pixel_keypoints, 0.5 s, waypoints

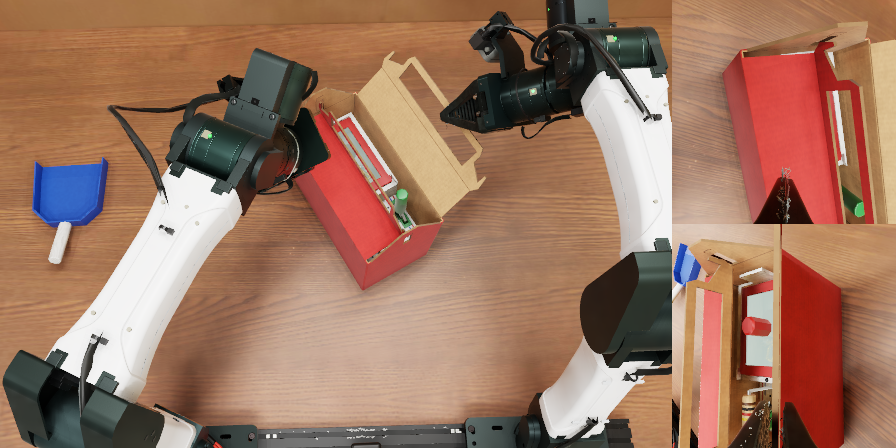R 154 -144 758, -70 8 71, 69 -18 70, 2. L -46 -97 742, 22 -15 96, 88 -39 -26, 0. Camera 910, 0 -33 -94

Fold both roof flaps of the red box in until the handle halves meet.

R651343475566372482575371478 L368337576440333536428328542
